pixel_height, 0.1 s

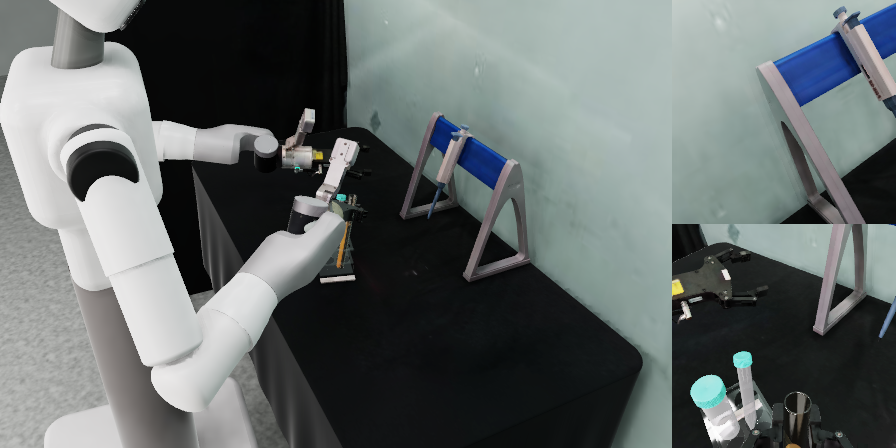R 28 637 1038, 32 40 86, 91 11 -39, 18. L 70 667 1314, 99 9 8, 4 40 -92, 69. Camera 803, 0 55 84, 100 0 0

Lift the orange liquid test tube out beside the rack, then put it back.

R354208163497500505493
